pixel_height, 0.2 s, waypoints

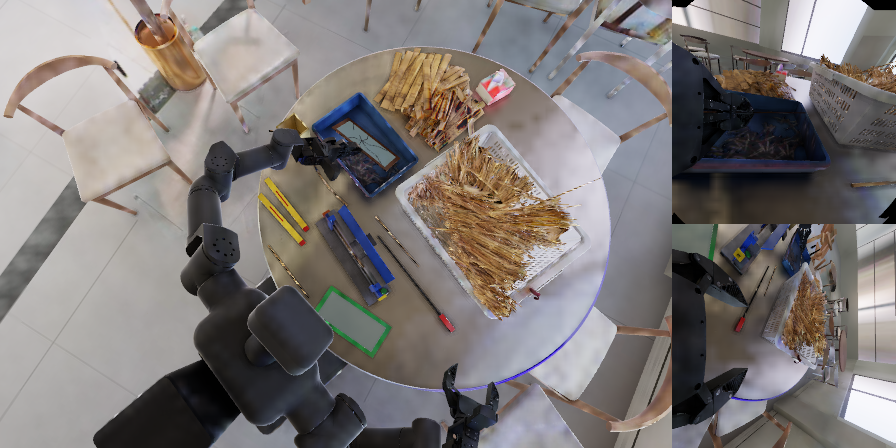R 409 1187 -191, 38 56 74, 89 0 -46, 108. L 81 1355 571, 81 53 26, -39 81 -44, 3. Camera 1450, 0 98 20, 100 0 0

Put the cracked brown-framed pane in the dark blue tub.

L358150087500500500539
